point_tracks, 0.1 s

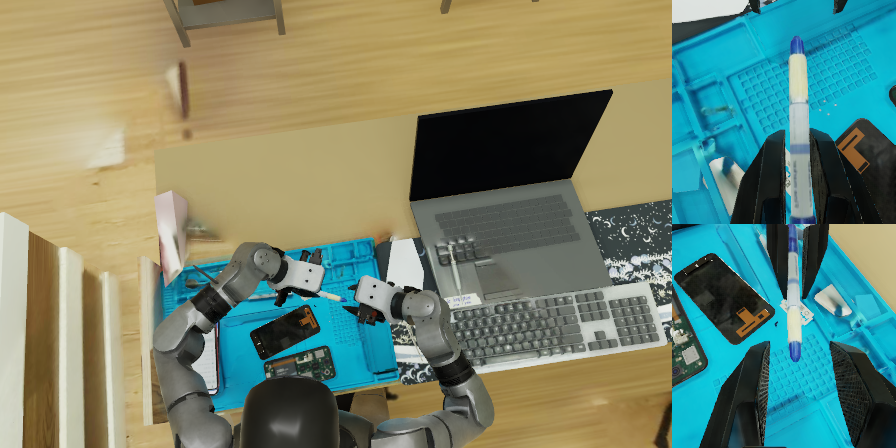R 27 144 1014, -78 -4 63, 29 -90 31, 33. L -37 135 1044, 62 42 66, -28 91 -31, 11. Camera 1107, 0 -31 -95
0: (403.7, 307.6, 0.938)
1: (346.1, 312.3, 1.005)
2: (353.9, 286.2, 1.022)
10: (275.5, 270.0, 0.964)
11: (315.2, 299.6, 1.039)
12: (319.8, 284.9, 1.049)

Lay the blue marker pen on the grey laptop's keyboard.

0: (394.5, 307.9, 0.955)
1: (338.4, 313.1, 1.022)
2: (346.2, 286.8, 1.039)
10: (275.5, 270.0, 0.964)
11: (316.0, 297.0, 1.041)
12: (319.0, 287.4, 1.047)
